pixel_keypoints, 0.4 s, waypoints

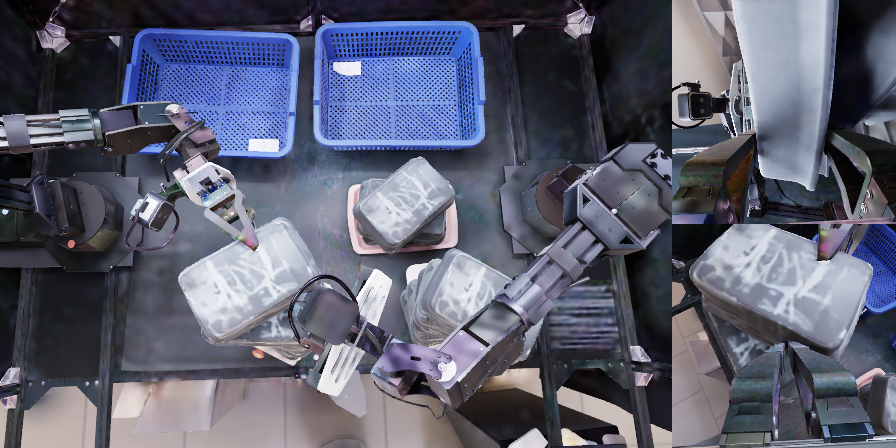R -49 104 606, -73 -26 63, 46 -87 18, 0. L -110 31 630, 54 83 -16, 0 19 98, 49. Camera 952, 1 -20 -98

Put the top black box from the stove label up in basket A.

R536686492462637494469616493 L361398463411507431407502496
